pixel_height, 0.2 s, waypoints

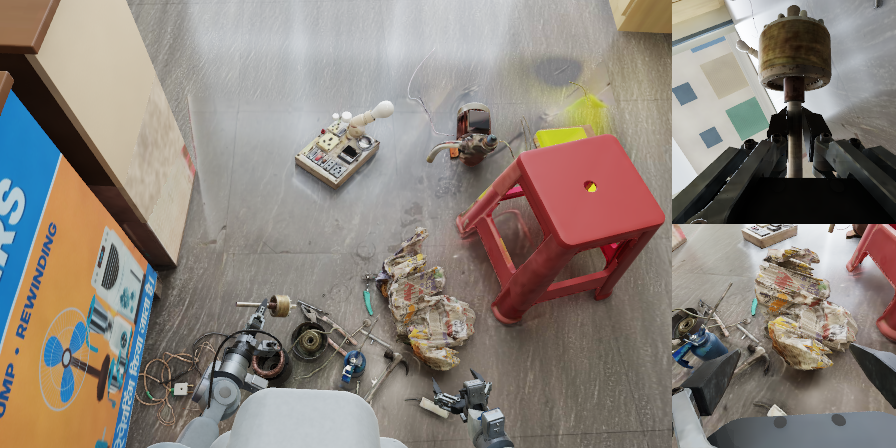R 315 1326 261, -20 58 79, 97 1 24, 101. L -174 1338 450, 26 34 91, -43 88 -21, 12. Camera 1560, 1 89 46, 100 -2 0

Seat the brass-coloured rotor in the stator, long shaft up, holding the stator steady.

L270312216497513521488
